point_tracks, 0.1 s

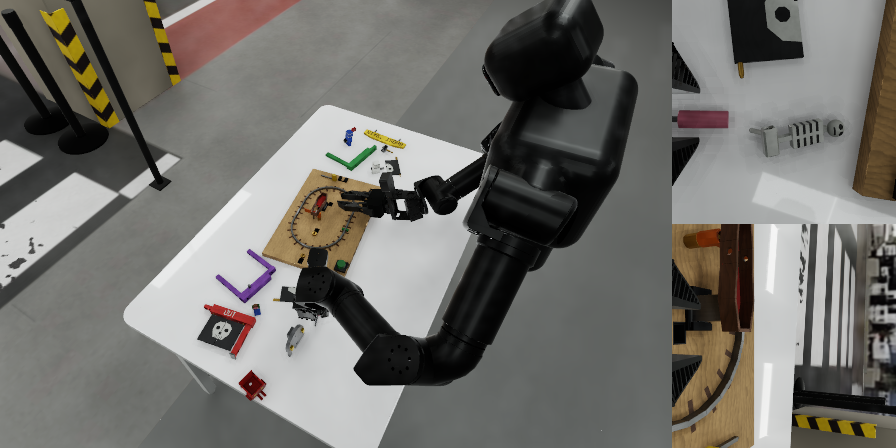R 16 -82 1389, -91 -11 41, 35 -72 59, 30. L -55 252 1167, 4 41 91, 98 14 -11, 28. Camera 1082, 0 -63 -78
0: (374.2, 202.9, 1.341)
1: (338.2, 205.0, 1.374)
2: (343.3, 194.8, 1.404)
10: (312.9, 302.4, 1.058)
11: (325.1, 313.8, 1.164)
12: (308.5, 311.0, 1.170)

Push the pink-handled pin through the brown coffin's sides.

0: (374.2, 202.8, 1.341)
1: (338.2, 205.0, 1.374)
2: (343.3, 194.7, 1.404)
10: (312.7, 302.5, 1.058)
11: (320.1, 313.1, 1.166)
12: (313.3, 311.9, 1.168)
